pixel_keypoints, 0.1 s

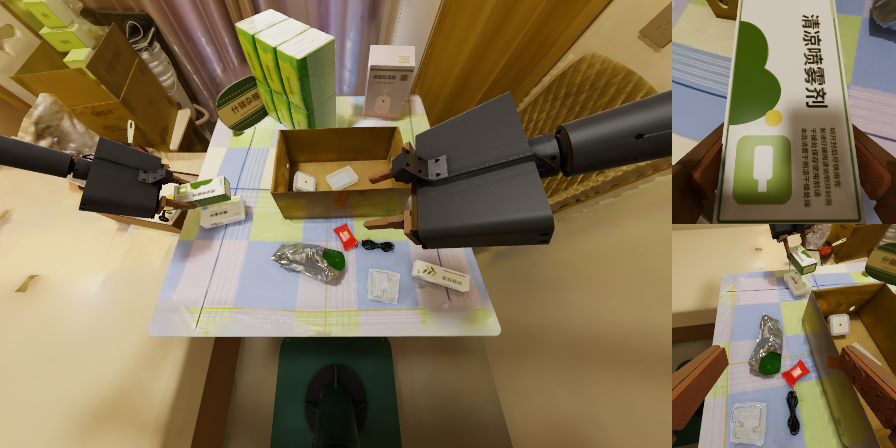R 55 -33 258, -76 15 63, 15 -91 40, 66. L -350 -69 449, 59 16 79, 26 89 -38, 52. Base. Head 0 66. Camera 494, 0 -41 -91

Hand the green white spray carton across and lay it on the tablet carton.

R650422501538505504542429497 L303455618367491599367460590 B500500500 E500499
